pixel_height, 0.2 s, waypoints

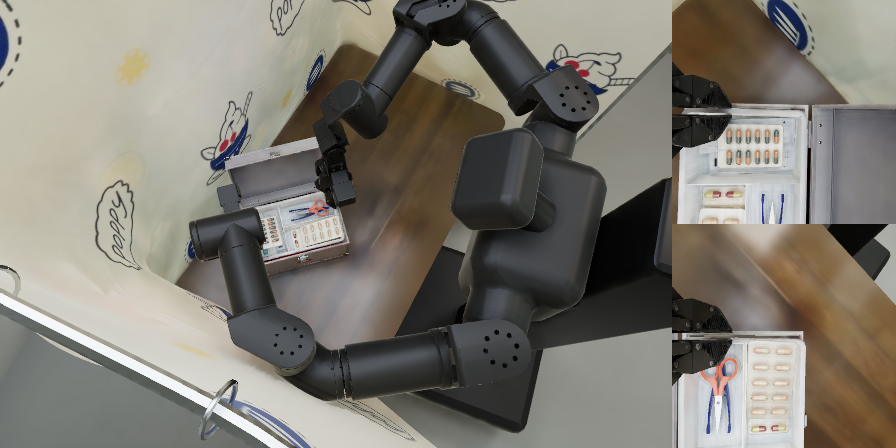R -4 1137 445, 7 98 -20, -96 1 -27, 8. L -212 1148 330, -3 98 20, 96 -3 27, 9. Camera 1292, 0 95 32, 100 0 0

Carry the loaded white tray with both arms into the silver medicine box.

R335204144499500503492 L253246141500500504491
